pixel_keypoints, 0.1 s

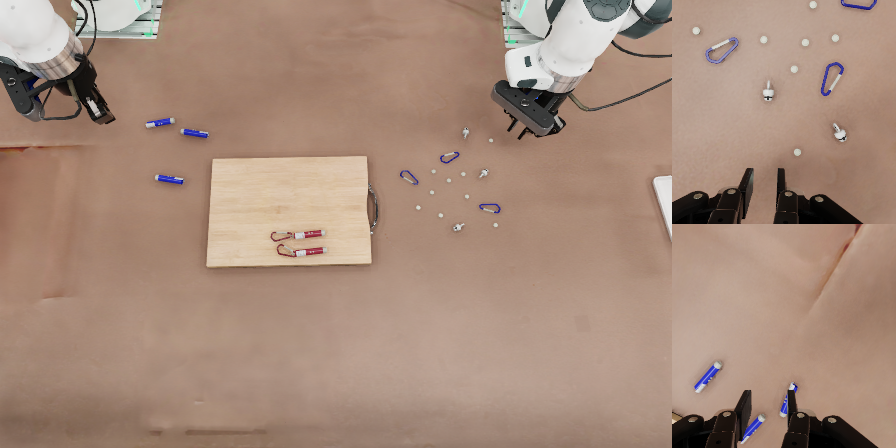R -442 -216 985, -1 28 96, -52 -82 24, 34. L 374 -194 1059, -5 37 93, -71 -67 23, 23. Camera 1030, 0 -32 -95

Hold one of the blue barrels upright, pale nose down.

R258272538289340533282310533 L693305540662348535674365536
